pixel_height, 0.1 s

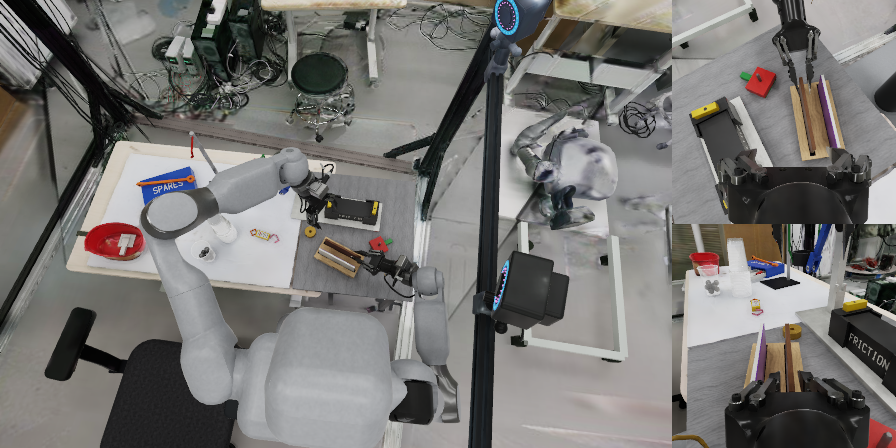R 83 1203 341, -78 46 42, 48 1 88, 21. L -10 1090 437, 35 92 -17, -58 7 -81, 88. Camera 1294, 1 93 36, 100 -1 0

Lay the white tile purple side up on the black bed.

R358257113501501499501 L329219204500500500499
